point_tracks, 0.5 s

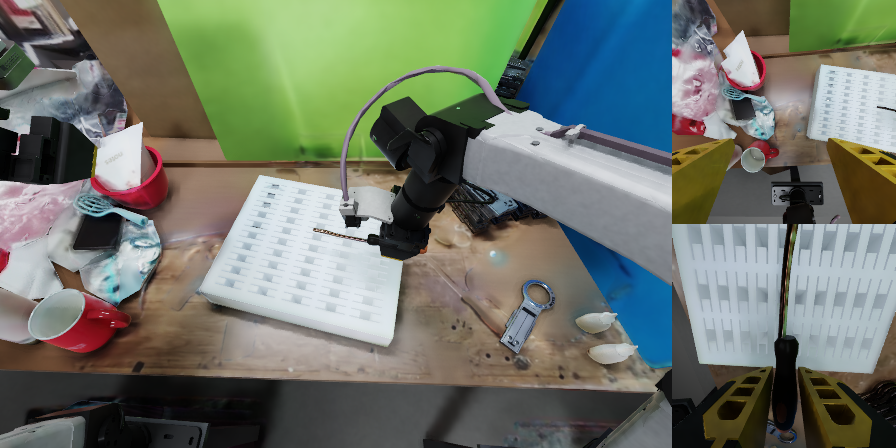R 91 29 504, -17 52 84, 18 -82 54, 23. L -332 -72 338, 3 5 100, 100 7 -3, 94. Camera 565, -1 -55 -84
0: (419.1, 199.7, 0.403)
1: (389.3, 252.7, 0.492)
2: (391.3, 230.8, 0.515)
10: (-125.5, 116.6, 0.219)
11: (90.1, 163.5, 0.336)
12: (-7.4, 157.2, 0.340)

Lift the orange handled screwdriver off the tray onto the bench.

0: (460.9, 214.6, 0.396)
1: (421.9, 256.4, 0.495)
2: (430.6, 243.4, 0.508)
10: (-125.6, 116.5, 0.219)
11: (90.1, 163.5, 0.336)
12: (-7.4, 157.1, 0.340)
